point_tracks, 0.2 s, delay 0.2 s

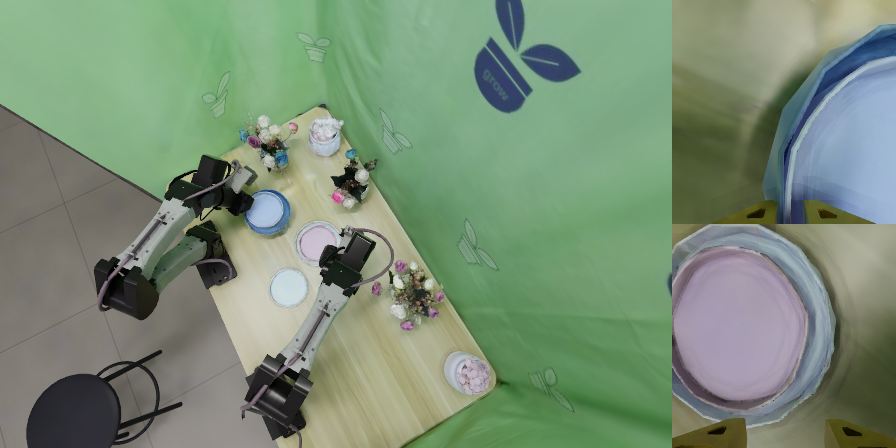R -2 90 947, -15 -16 98, 89 41 20, 29. L -263 -73 1012, 40 1 91, 79 50 -35, 8. Camera 1035, 0 -24 -97
0: (342.5, 268.2, 0.830)
1: (327.4, 252.7, 0.942)
2: (342.8, 259.4, 0.952)
10: (219.4, 196.5, 0.902)
11: (251.5, 201.9, 1.007)
12: (245.0, 197.5, 1.017)

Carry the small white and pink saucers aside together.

0: (343.0, 264.9, 0.840)
1: (327.9, 250.6, 0.953)
2: (343.4, 257.5, 0.963)
10: (218.1, 197.3, 0.905)
11: (250.6, 202.3, 1.009)
12: (246.2, 199.1, 1.016)
